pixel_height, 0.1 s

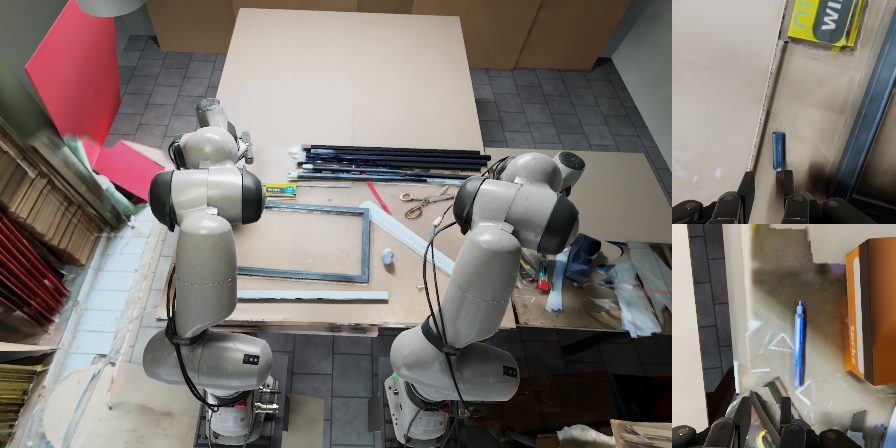R 675 1103 643, 10 99 2, 99 -10 -14, 25. L -347 1112 823, 0 100 0, 23 0 -97, 25. Camera 1169, 2 87 50, 100 -3 0

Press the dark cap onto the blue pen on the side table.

R525224053499500500501 L234179057500500500499
